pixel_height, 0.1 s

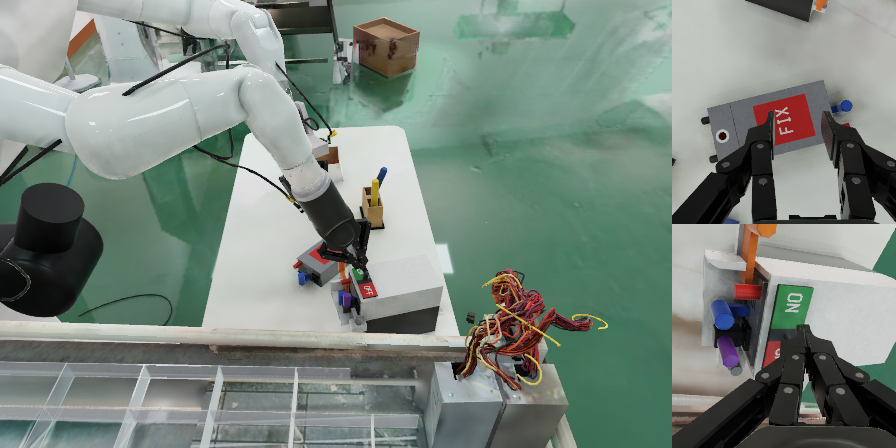R 48 700 699, 40 91 8, 82 -39 41, 0. L -48 708 886, 30 85 -44, -82 0 -57, 36. Camera 876, -1 64 77, 100 1 0

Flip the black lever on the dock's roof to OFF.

R361272177500501500500 L318213167500500500498
